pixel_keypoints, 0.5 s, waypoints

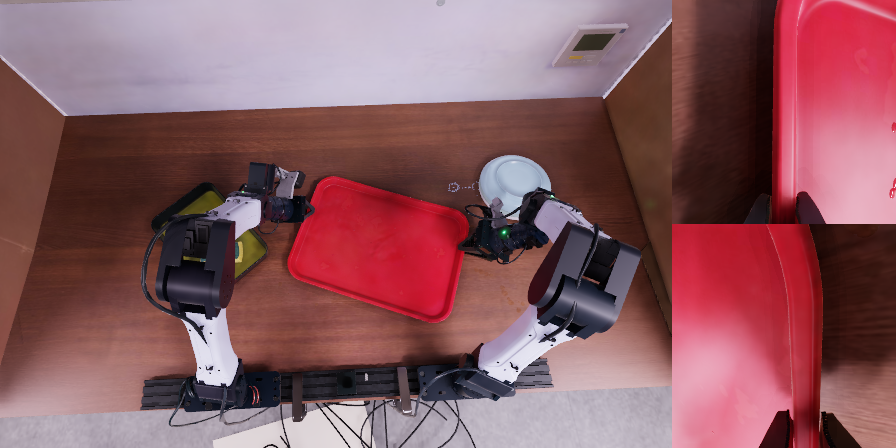R 317 59 916, -55 24 80, 79 46 41, 9. L -69 -36 969, 61 2 79, 79 2 -61, 9. Camera 908, 0 -37 -93

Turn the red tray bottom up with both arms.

R690481382634490396639491397 L424476395472463382467459380
